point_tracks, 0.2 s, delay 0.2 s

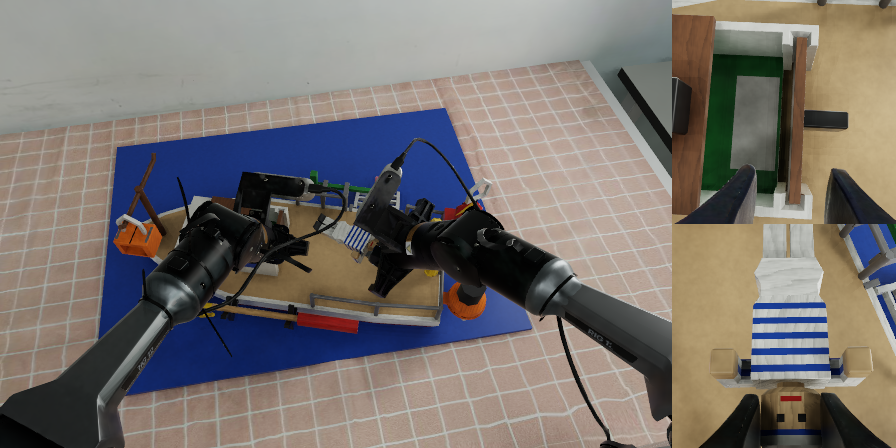R 64 36 723, -32 7 94, 50 -83 24, 24. L -105 29 740, 6 9 99, 99 13 -7, 29. Camera 779, 0 -54 -84
0: (419.1, 246.1, 0.610)
1: (372.6, 261.3, 0.718)
2: (386.7, 236.2, 0.729)
10: (247.1, 238.3, 0.620)
11: (282.3, 245.5, 0.738)
12: (250.6, 241.0, 0.741)

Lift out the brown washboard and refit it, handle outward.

0: (419.1, 246.1, 0.610)
1: (376.4, 254.4, 0.721)
2: (382.9, 242.9, 0.726)
10: (251.8, 239.0, 0.644)
11: (284.2, 245.2, 0.762)
12: (255.8, 241.2, 0.765)
